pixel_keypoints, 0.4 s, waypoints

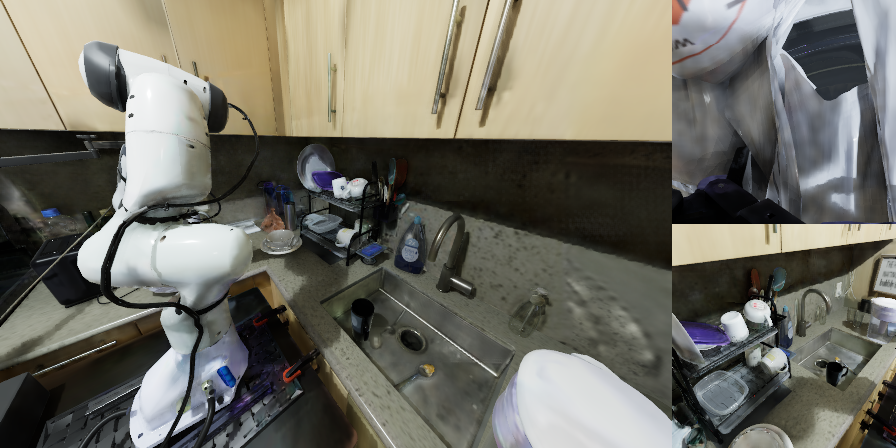R -660 132 805, -3 91 41, -85 20 -49, 83. Camera 579, 2 -91 -41

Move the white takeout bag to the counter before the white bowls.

R336509498
